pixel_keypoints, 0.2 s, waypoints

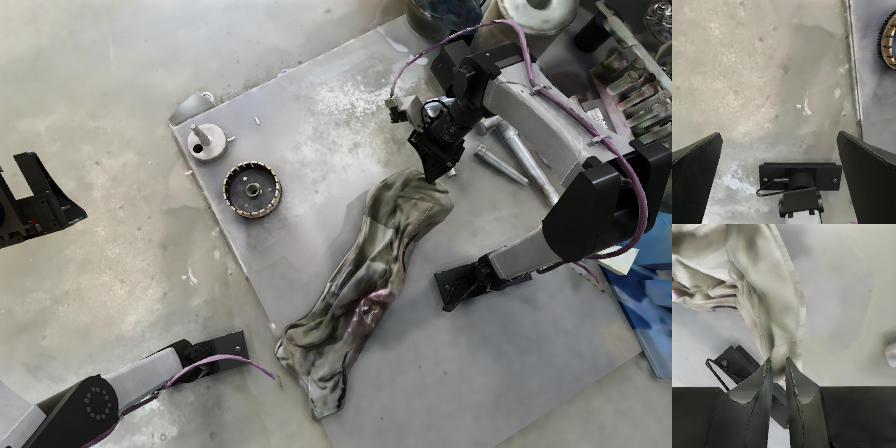R 194 -100 688, -36 45 82, 48 -66 57, 9. L -423 -7 484, -13 -26 96, 96 -28 5, 87. Camera 784, 0 -18 -98

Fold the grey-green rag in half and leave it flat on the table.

R637394311583455343587445338 L142533500
